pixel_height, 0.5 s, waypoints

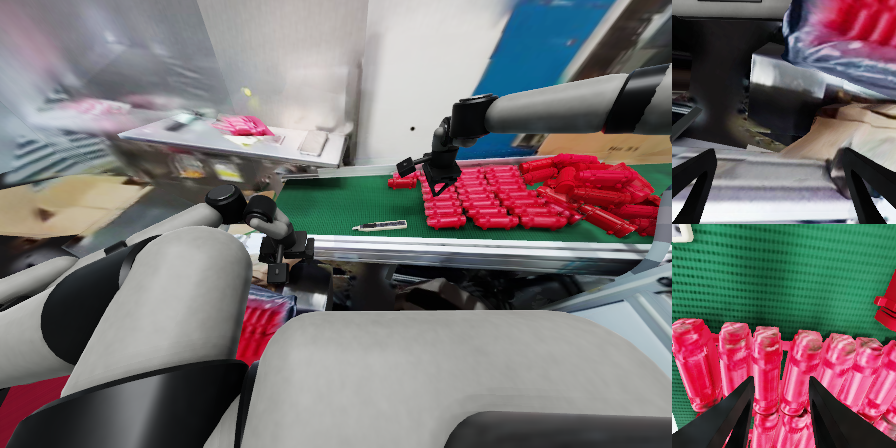R 289 325 458, 20 97 10, 3 -11 99, 38. L -122 451 289, 3 100 0, -100 3 -3, 89. Base. Camera 428, 0 72 69, 100 0 0

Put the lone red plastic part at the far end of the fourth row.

R448209092494502505501 B500500500
